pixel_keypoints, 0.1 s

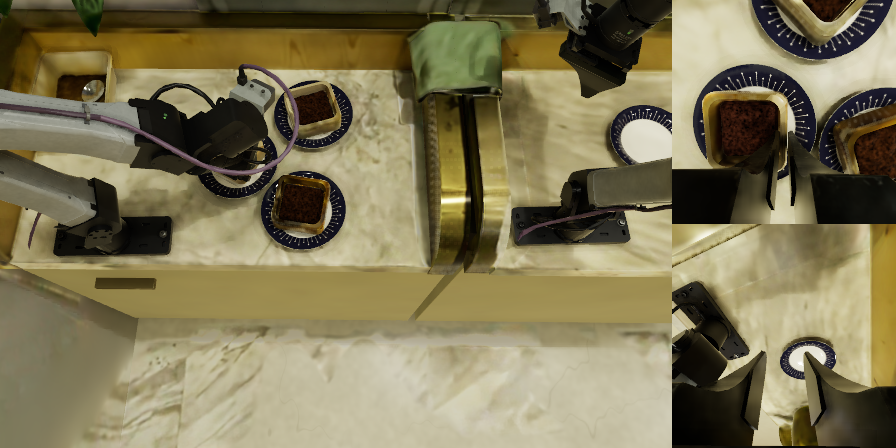R 393 -225 764, -22 27 94, 35 -88 33, 39. L -152 -115 867, 31 -26 92, 88 45 -16, 9. Camera 830, 0 -35 -94

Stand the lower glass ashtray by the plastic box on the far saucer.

R814211500747309499754261501 L377420500418408502409401500
